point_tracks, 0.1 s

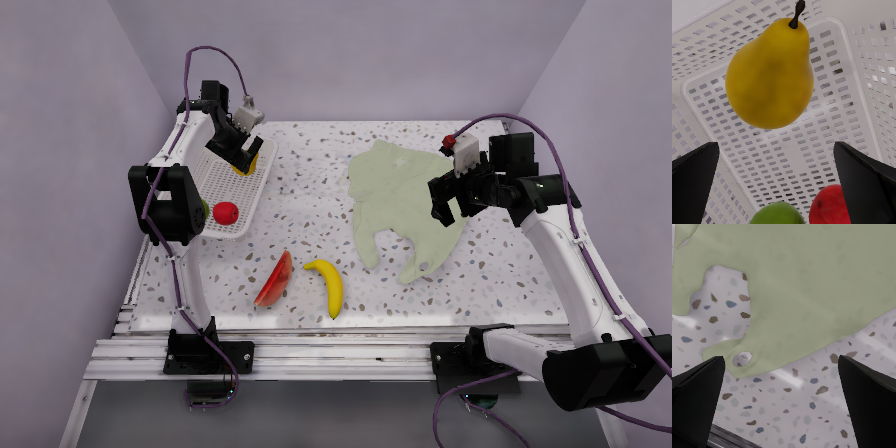R 253 -49 744, -31 -14 94, 84 -50 20, 87. L -289 -182 964, 9 9 99, 82 56 -13, 87. Camera 850, 0 -50 -87
0: (492.1, 206.9, 0.632)
1: (432.3, 213.7, 0.734)
2: (470.2, 190.2, 0.755)
10: (215.4, 146.4, 0.845)
11: (249.0, 169.9, 0.957)
12: (219.6, 149.8, 0.971)

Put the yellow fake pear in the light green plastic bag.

0: (492.1, 206.8, 0.631)
1: (432.3, 213.6, 0.733)
2: (470.2, 190.1, 0.755)
10: (213.6, 140.8, 0.836)
11: (249.2, 163.5, 0.948)
12: (220.1, 142.4, 0.962)
